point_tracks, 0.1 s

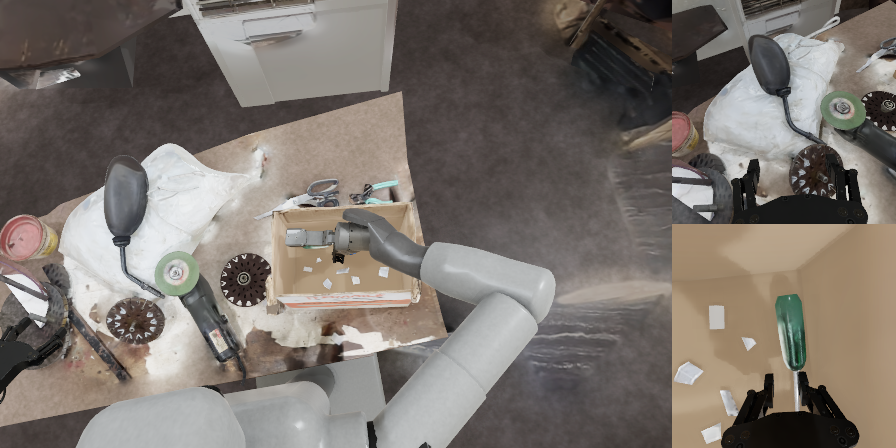R -2 62 1053, -16 14 98, 4 -99 14, 26. L -588 209 794, 23 -63 74, 97 23 -11, 72. Camera 1054, -7 -25 -97
0: (343.5, 243.4, 0.935)
1: (335.1, 256.1, 1.049)
2: (335.7, 238.9, 1.056)
10: (-9.4, 383.6, 0.705)
11: (63.6, 333.9, 0.789)
12: (22.6, 322.1, 0.799)

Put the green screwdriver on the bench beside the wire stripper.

0: (343.4, 243.4, 0.938)
1: (334.9, 258.2, 1.049)
2: (336.0, 241.5, 1.058)
